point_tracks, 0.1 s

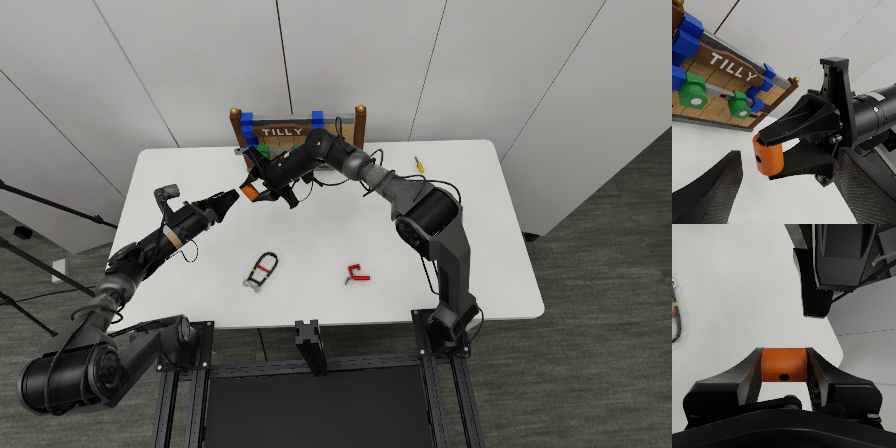R -196 -77 824, -78 35 52, -58 -72 -38, 34. L -239 -60 776, 65 -61 45, 58 1 -82, 66. Camera 936, 0 -47 -88
0: (288.3, 168.4, 0.761)
1: (259.2, 199.5, 0.834)
2: (243.6, 181.7, 0.813)
10: (179.5, 230.3, 0.722)
11: (233.0, 195.3, 0.741)
12: (220.2, 197.4, 0.811)

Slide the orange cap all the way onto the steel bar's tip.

0: (290.0, 162.1, 0.742)
1: (249.1, 185.8, 0.797)
2: (244.1, 178.2, 0.789)
10: (179.0, 228.9, 0.720)
11: (233.0, 194.4, 0.740)
12: (219.7, 196.2, 0.810)
